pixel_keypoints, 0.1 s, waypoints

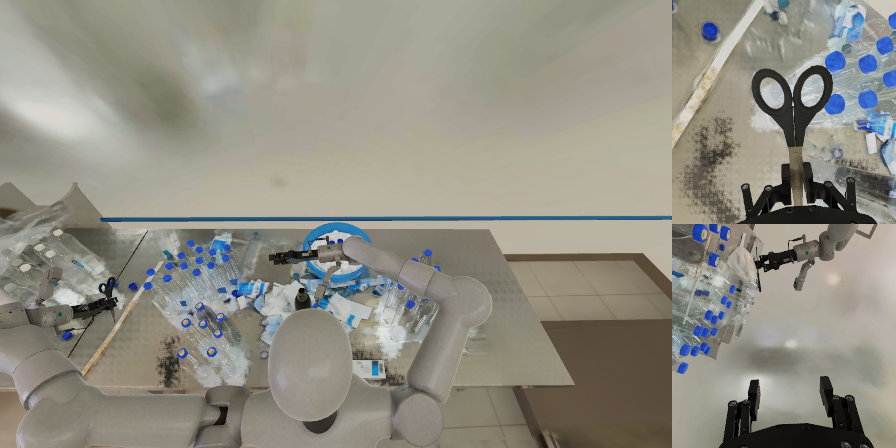R -190 114 878, -99 12 -2, -2 -33 -94, 56. L -757 274 919, 13 12 98, 84 -54 -4, 12. Camera 1115, 2 -69 -72

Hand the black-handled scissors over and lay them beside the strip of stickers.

R478546501444557501438549501 L237632501278619501274625500
